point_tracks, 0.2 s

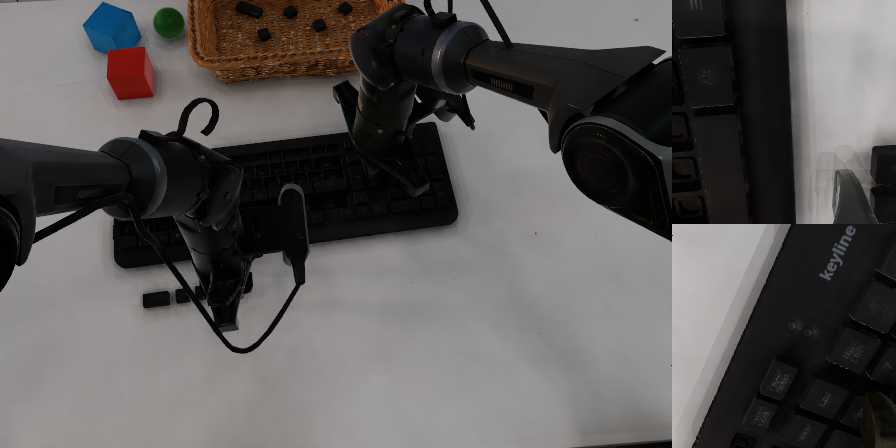R 51 -70 757, -1 43 90, 54 76 -36, 3. L -119 63 701, -1 45 89, 15 88 -45, 30. Camera 684, 0 -44 -90
0: (384.2, 111.2, 0.649)
1: (371.5, 161.5, 0.761)
2: (382.0, 175.0, 0.753)
10: (216.6, 232.2, 0.595)
11: (234.8, 298.5, 0.690)
12: (231.8, 258.4, 0.713)

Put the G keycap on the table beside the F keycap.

0: (384.0, 126.7, 0.675)
1: (371.3, 173.2, 0.788)
2: (381.6, 186.5, 0.779)
10: (200.8, 175.6, 0.587)
11: (221.4, 250.7, 0.683)
12: (218.7, 211.3, 0.706)
